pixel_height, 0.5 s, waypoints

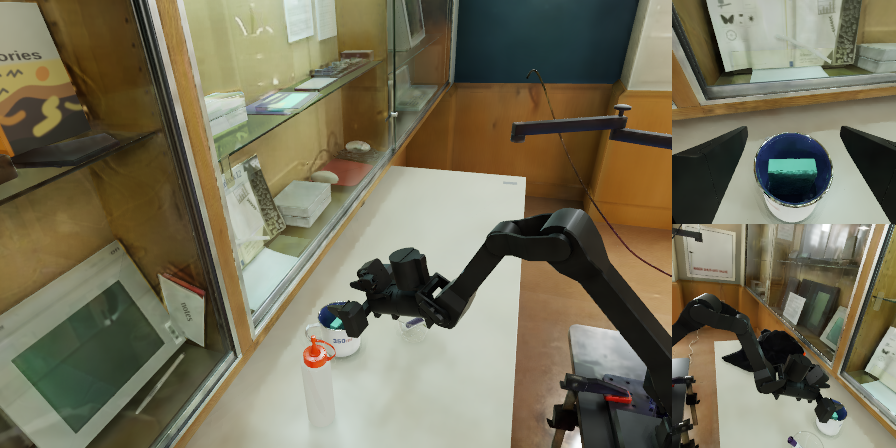R -20 590 737, -80 29 52, 54 0 84, 85. Camera 738, -3 49 87, 100 6 0

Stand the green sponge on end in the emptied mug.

R346292164499500500499
